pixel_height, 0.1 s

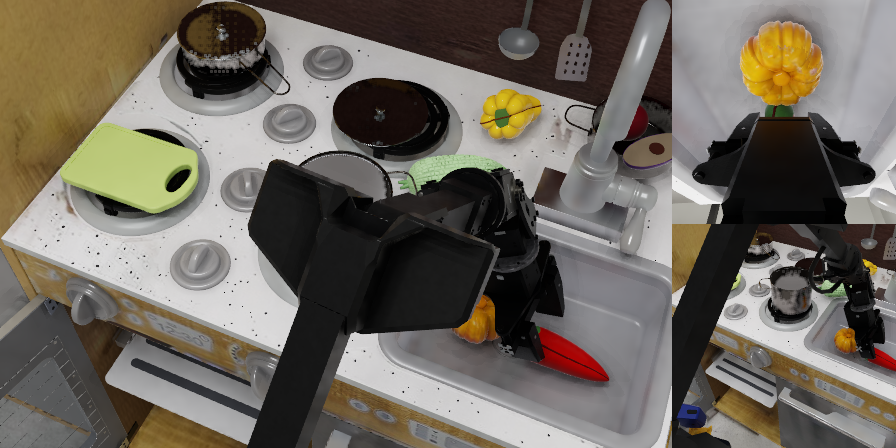R 175 634 367, 36 91 -18, 48 -2 88, 45. Camera 672, 0 80 60, 100 0 0

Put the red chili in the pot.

R542340024499501501501
